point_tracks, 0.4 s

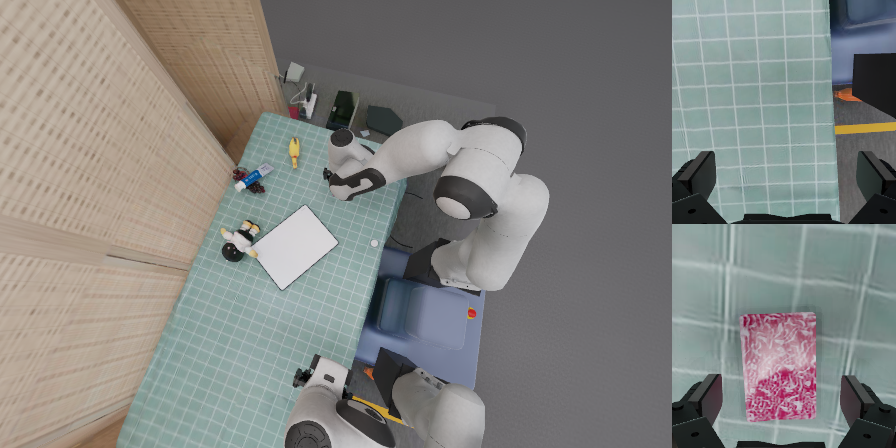R 19 -169 1117, 1 28 96, 98 20 -7, 72. L -30 409 696, 3 27 96, 92 36 -13, 85. Camera 1076, 0 -27 -96
0: (340.9, 170.2, 1.001)
1: (330.0, 181.6, 1.120)
2: (351.4, 185.8, 1.114)
10: (320.6, 397.2, 0.581)
11: (343.3, 389.7, 0.689)
12: (306.2, 372.2, 0.703)

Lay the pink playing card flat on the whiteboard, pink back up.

0: (340.7, 171.8, 1.015)
1: (329.8, 183.1, 1.133)
2: (351.1, 186.9, 1.128)
